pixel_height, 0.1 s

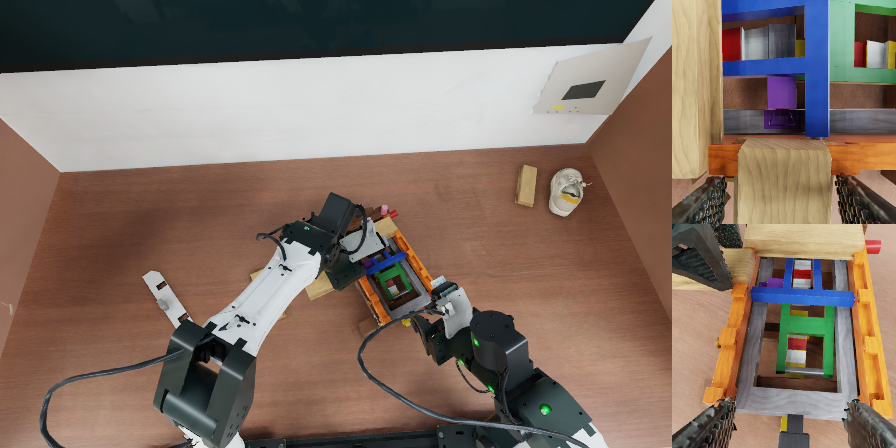R 168 676 186, -41 58 71, 87 0 50, 50. L 28 732 297, 35 92 19, 46 1 -89, 52. Camera 865, -1 88 48, 100 1 0

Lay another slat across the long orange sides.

R426310189500500500501 L350267137501500499499
